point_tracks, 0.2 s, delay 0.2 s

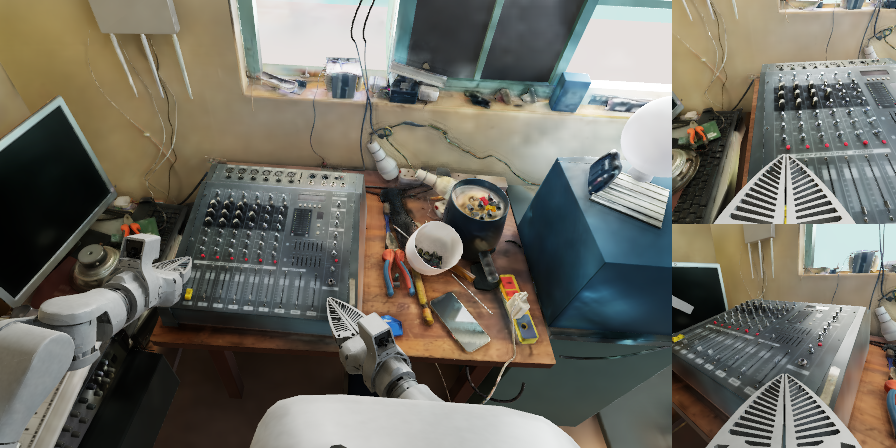R -8 169 880, -48 -43 76, 87 -35 35, 0. L -314 81 876, 10 -17 98, 99 14 -8, 0. Camera 888, 3 -66 -75
0: (362.1, 341.5, 0.788)
1: (327.9, 306.5, 0.876)
2: (336.2, 302.6, 0.883)
10: (156.2, 280.1, 0.759)
11: (190.8, 263.5, 0.875)
12: (181.6, 262.1, 0.877)

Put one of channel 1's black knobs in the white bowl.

0: (362.4, 343.0, 0.789)
1: (328.1, 308.3, 0.878)
2: (336.4, 304.4, 0.885)
10: (161.9, 258.8, 0.772)
11: (197.6, 247.7, 0.889)
12: (181.7, 245.7, 0.891)
